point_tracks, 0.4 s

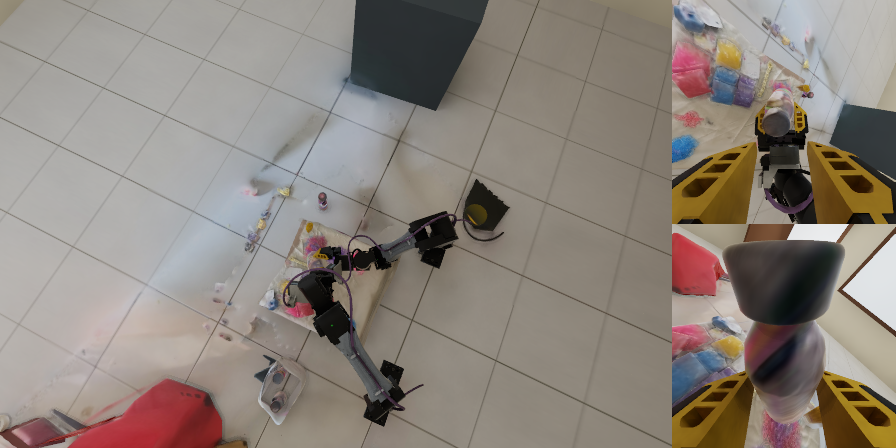R -68 144 1145, -99 4 11, -7 -94 -34, 55. L -58 179 1014, -18 -29 94, -2 -96 -29, 45. Camera 1285, 1 -25 -97
0: (350.3, 263.0, 1.132)
1: (318.2, 272.8, 1.158)
2: (316.3, 254.4, 1.133)
10: (323.2, 299.0, 0.901)
11: (317.6, 270.7, 1.004)
12: (318.3, 289.0, 1.023)

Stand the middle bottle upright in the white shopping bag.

0: (350.4, 262.8, 1.128)
1: (317.3, 267.5, 1.143)
2: (316.7, 258.8, 1.132)
10: (323.2, 299.0, 0.901)
11: (317.5, 270.6, 1.004)
12: (318.3, 289.0, 1.023)
